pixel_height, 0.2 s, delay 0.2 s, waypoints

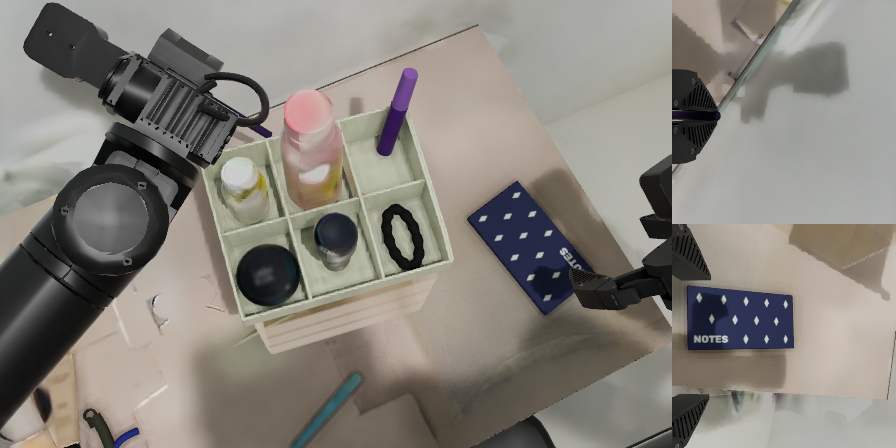R 310 819 240, -25 90 36, 82 0 57, 100. L -158 697 387, -12 87 48, 53 -36 77, 9. Camera 922, 0 95 32, 100 0 0

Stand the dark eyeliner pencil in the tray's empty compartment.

R606252103500500499501 L229037297519534522491
